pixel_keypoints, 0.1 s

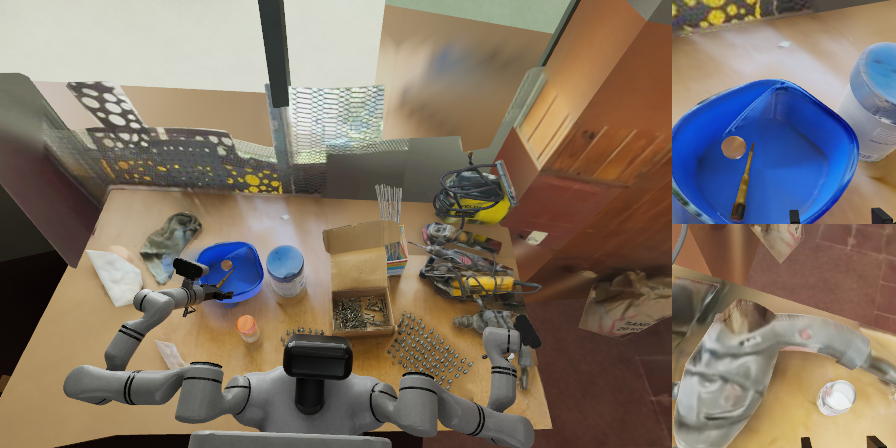R 531 429 1309, 30 40 86, 33 81 -49, 50. L -374 217 1303, 26 6 96, 91 31 -27, 63. Camera 1419, 2 -53 -85

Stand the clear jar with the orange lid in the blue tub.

R663688500657682498666709502 L363618492398627486377603494
